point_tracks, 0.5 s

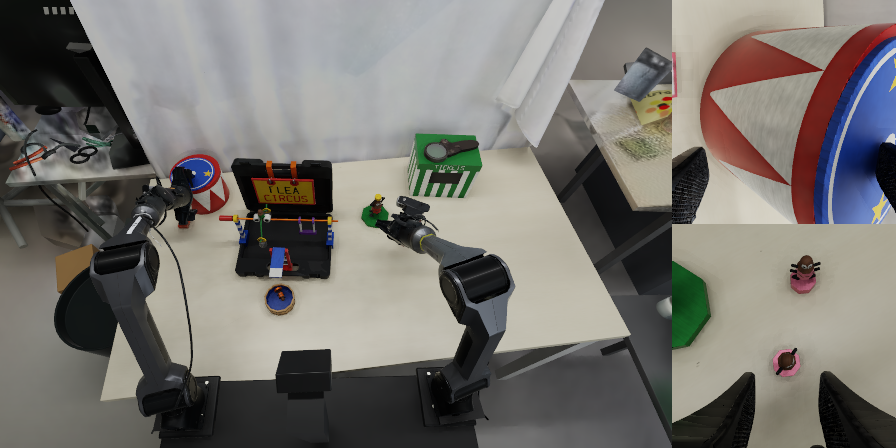R 200 31 1008, 21 9 97, 90 36 -23, 36. L -440 -92 1067, 0 -17 99, 0 -99 -17, 99. Camera 950, 0 -54 -84
0: (404.8, 232.1, 0.892)
1: (396.5, 231.4, 1.015)
2: (415.1, 238.6, 1.002)
10: (172.8, 197.4, 0.949)
11: (189.6, 174.0, 1.057)
12: (192.2, 213.1, 1.077)

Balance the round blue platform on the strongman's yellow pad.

0: (404.8, 231.9, 0.892)
1: (396.6, 231.4, 1.015)
2: (415.0, 238.5, 1.002)
10: (170.1, 208.4, 0.935)
11: (187.9, 184.5, 1.045)
12: (190.0, 223.9, 1.063)
